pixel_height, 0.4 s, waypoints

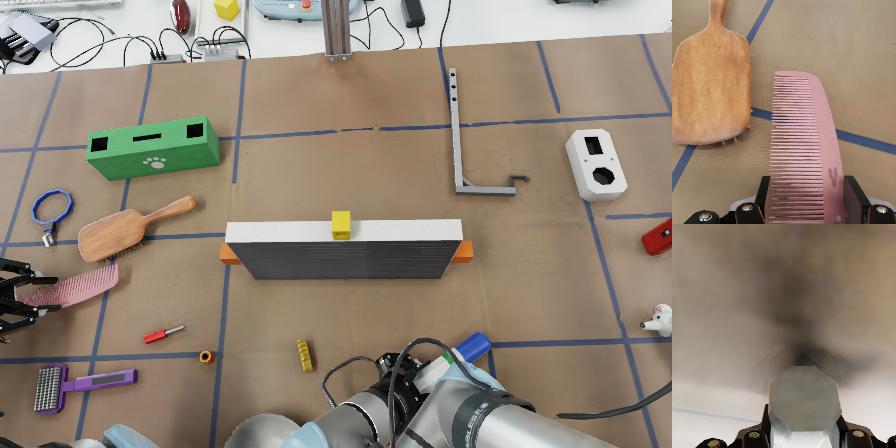R 116 784 62, 60 71 37, -53 0 85, 39. L -575 760 209, 56 79 24, 33 5 -94, 53. Camera 813, -5 91 41, 100 6 0

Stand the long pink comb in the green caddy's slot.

R428380031500500501521 L065217145527541546461
